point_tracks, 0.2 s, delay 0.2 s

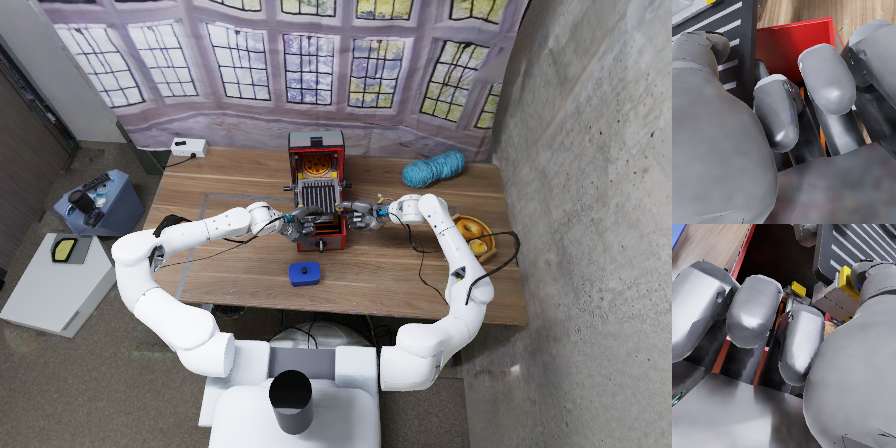R 8 -51 1366, -100 -9 3, 2 -51 -86, 25, tips -44 -148 235, -43 -183 236, -15 -137 142, 7 -135 145, 23 -142 130. L -55 -38 1354, 88 -33 33, -5 64 76, 20, tips -36 148 229, -34 177 229, -12 139 145, 10 140 147, 28 145 133. Camera 1350, 2 -52 -86
0: (372.6, 212.5, 1.362)
1: (338.1, 212.7, 1.385)
2: (338.5, 205.8, 1.346)
3: (-0.044, -0.148, 0.235)
4: (-0.043, -0.183, 0.236)
5: (-0.015, -0.137, 0.142)
6: (0.007, -0.135, 0.145)
7: (0.023, -0.142, 0.130)
10: (288.2, 224.5, 1.315)
11: (320.1, 216.8, 1.369)
12: (320.3, 209.2, 1.339)
13: (-0.036, 0.148, 0.229)
14: (-0.034, 0.177, 0.229)
15: (-0.012, 0.139, 0.145)
16: (0.010, 0.140, 0.147)
17: (0.028, 0.145, 0.133)

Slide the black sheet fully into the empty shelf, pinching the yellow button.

0: (372.6, 212.5, 1.362)
1: (338.2, 210.9, 1.374)
2: (338.4, 207.8, 1.357)
4: (-0.042, -0.183, 0.236)
10: (287.6, 233.5, 1.307)
11: (319.8, 226.0, 1.364)
12: (320.0, 217.6, 1.330)
14: (-0.035, 0.178, 0.230)
